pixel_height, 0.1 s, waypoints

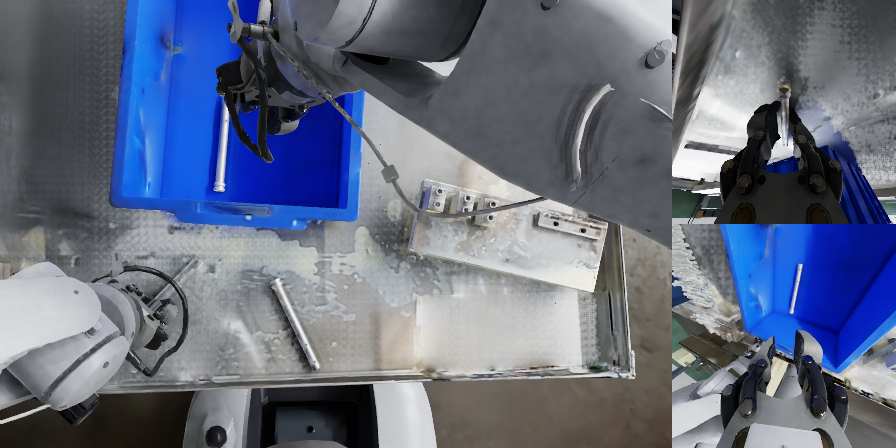R -59 495 155, -43 90 1, 90 43 8, 25. L -206 680 -54, 1 100 0, -72 0 69, 10. Camera 694, 5 100 8, 100 -5 0

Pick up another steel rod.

R298141223498493503508 L145310031500500500490
